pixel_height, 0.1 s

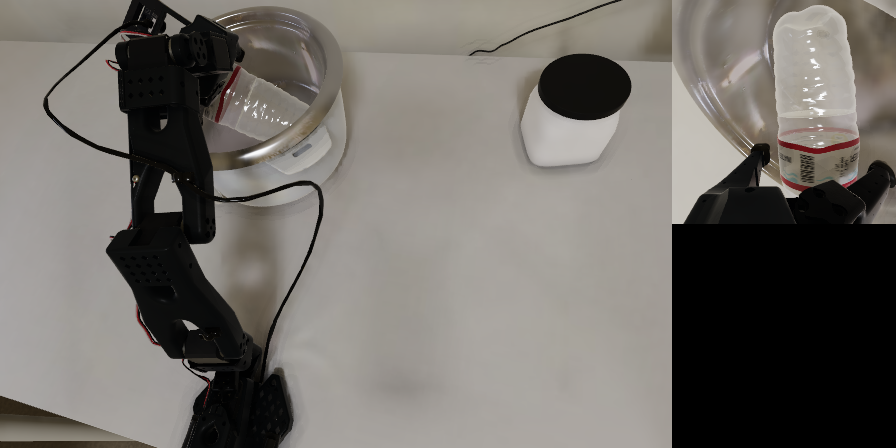R -175 304 370, 1 70 71, -63 56 -54, 80. Camera 473, -15 87 46, 99 17 0

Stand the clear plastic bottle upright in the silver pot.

R223071161500497500497
